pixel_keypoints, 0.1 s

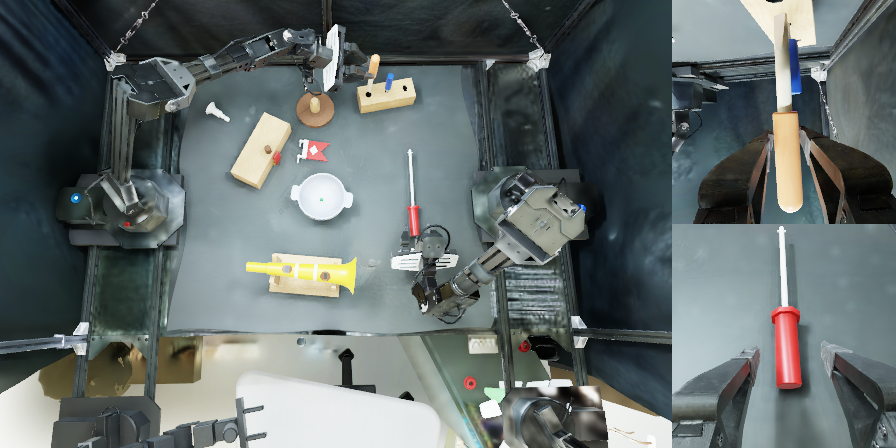R 203 11 1034, -2 -78 63, 100 -2 1, 46. L 82 -369 999, 86 12 49, 4 -98 18, 19. Camera 1058, 1 -21 -98

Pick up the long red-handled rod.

R586558517567500516592499516 L491251510534268508534280511
